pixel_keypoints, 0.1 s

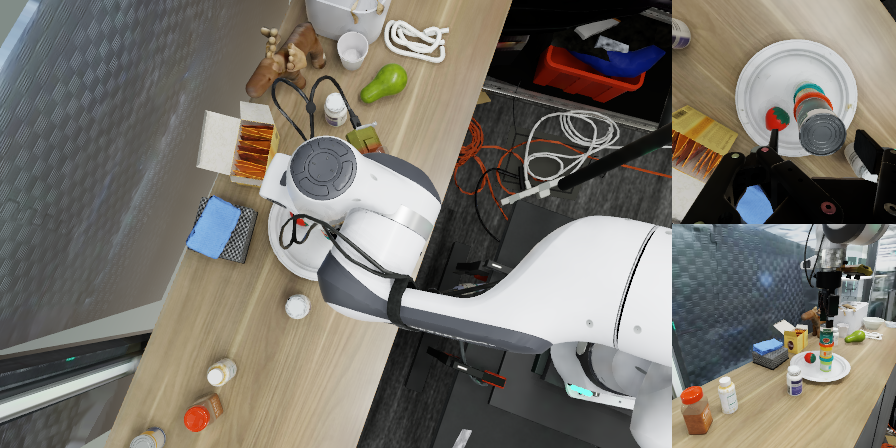R -11 -14 871, 1 13 99, 39 91 -12, 74. Camera 1040, -1 -13 -99

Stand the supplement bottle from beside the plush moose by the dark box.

R503432460493419466514492466
